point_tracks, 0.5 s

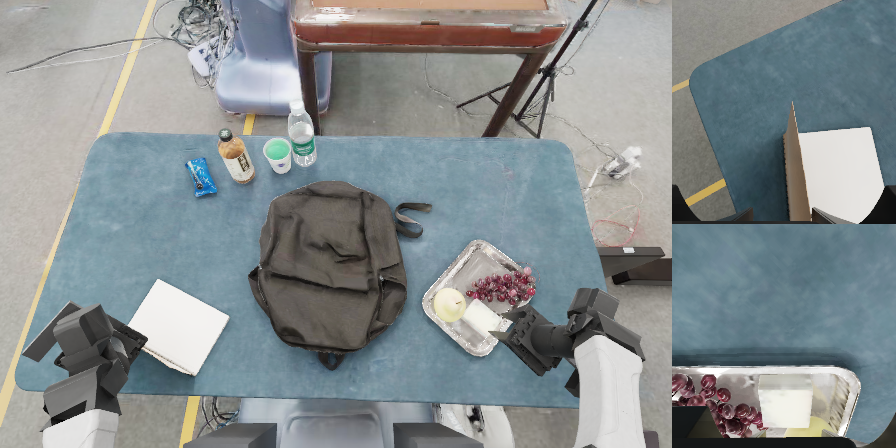R 357 218 781, -15 27 95, -68 67 -30, 48. L -419 251 706, -57 4 82, 50 -78 39, 50. Camera 885, -1 -39 -92
0: (537.3, 323.8, 0.667)
1: (508.1, 312.7, 0.792)
2: (491.2, 336.2, 0.771)
10: (129.4, 369.8, 0.608)
11: (135.8, 335.9, 0.719)
12: (109.9, 368.4, 0.692)

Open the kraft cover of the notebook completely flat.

0: (537.4, 323.8, 0.667)
1: (508.1, 312.7, 0.792)
2: (491.3, 336.2, 0.771)
10: (122.3, 374.6, 0.613)
11: (129.9, 337.2, 0.724)
12: (107.2, 370.1, 0.702)
